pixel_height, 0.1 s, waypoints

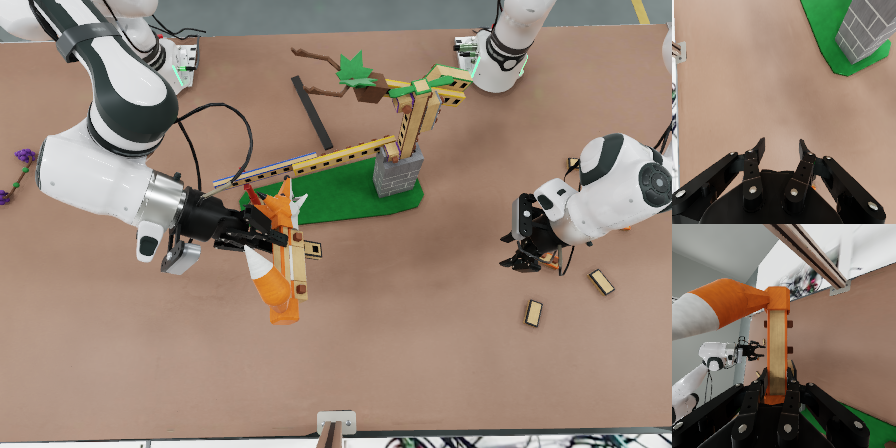R -119 670 210, 79 60 -15, -62 78 -14, 31. L 376 896 257, -30 95 -2, 21 9 97, 58. Camera 1046, -2 94 34, 100 2 0

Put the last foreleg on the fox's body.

R276244376500500501469 L526247138495499499499
